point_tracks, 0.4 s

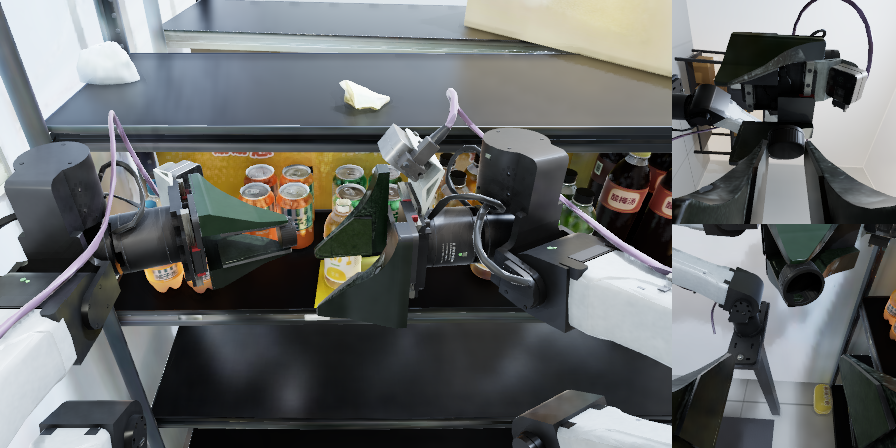R -8 50 487, -100 6 -5, -7 -53 84, 87. L -60 9 470, 94 -19 27, -3 -85 -52, 28. Camera 862, 0 -81 -59
0: (445.8, 265.4, 0.492)
1: (331.7, 309.3, 0.442)
2: (325.3, 243.2, 0.532)
10: (144.5, 259.6, 0.437)
11: (271.8, 211.8, 0.458)
12: (276.3, 253.4, 0.483)

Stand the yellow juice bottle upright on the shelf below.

0: (448.3, 287.6, 0.505)
1: (322.9, 296.8, 0.498)
2: (354.2, 242.5, 0.584)
10: (146.9, 235.4, 0.451)
11: (264.4, 206.9, 0.510)
12: (266.5, 225.5, 0.513)
